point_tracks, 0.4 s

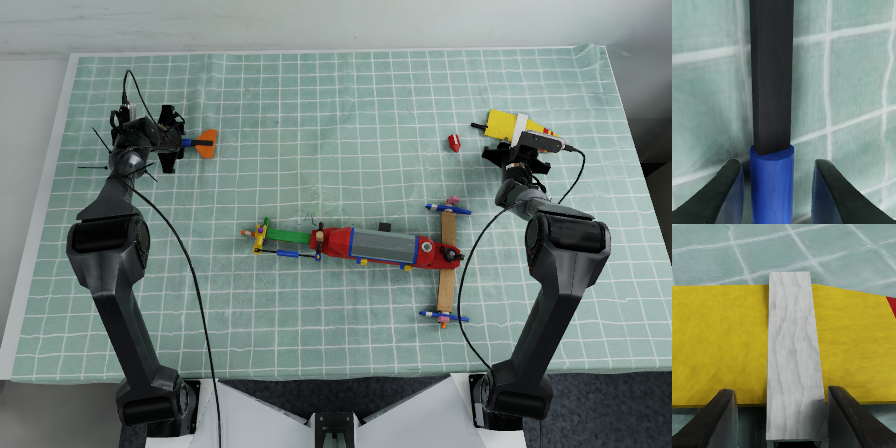R 415 -184 1045, 28 -60 75, 95 29 -12, 37. L -361 -193 1042, 3 -15 99, 5 -99 -15, 28. Camera 928, 0 -36 -93
0: (515.7, 171.0, 0.954)
1: (502.4, 141.5, 1.048)
2: (526.8, 148.0, 1.041)
10: (158.4, 138.9, 0.924)
11: (180.2, 130.1, 1.039)
12: (180.3, 151.1, 1.046)

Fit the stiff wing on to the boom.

0: (517.0, 171.9, 0.956)
1: (503.5, 143.1, 1.051)
2: (527.9, 149.8, 1.044)
10: (160.2, 139.4, 0.927)
11: (182.1, 130.9, 1.042)
12: (182.1, 151.4, 1.049)
